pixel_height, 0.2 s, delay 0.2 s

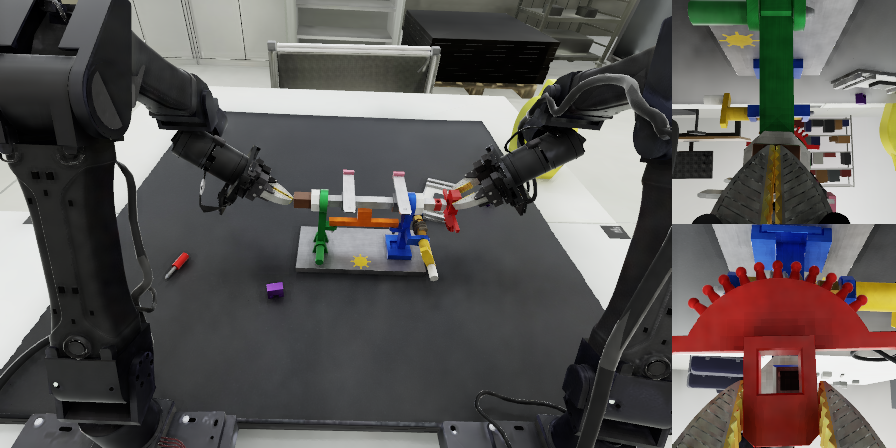R 235 377 518, -77 63 4, -1 5 -100, 28. L -78 389 518, 82 57 -1, 1 0 100, 0. Camera 522, 2 65 76, 100 -4 0

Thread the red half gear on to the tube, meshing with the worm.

R458199145500500500472 L285198132
